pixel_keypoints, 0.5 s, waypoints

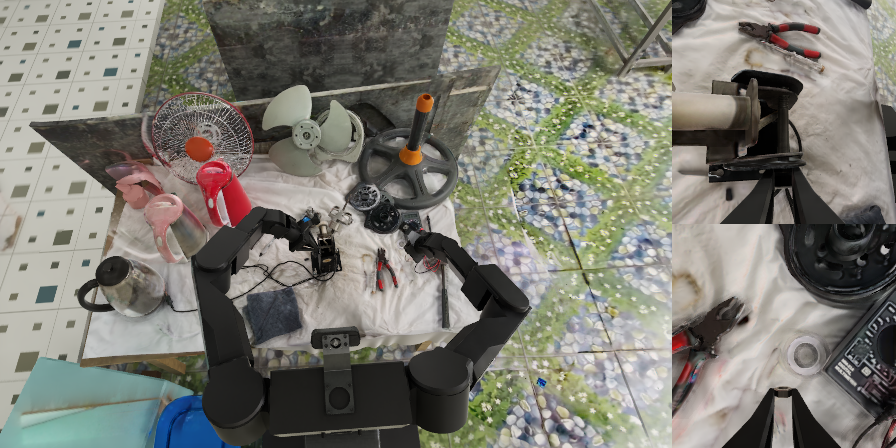R 256 84 1465, -36 10 93, 65 -69 32, 12. L -71 79 1370, 68 49 55, 12 66 -74, 12. Camera 1385, -1 -49 -87

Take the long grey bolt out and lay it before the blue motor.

R592525511572531512576526509 L453509500479538503479532497
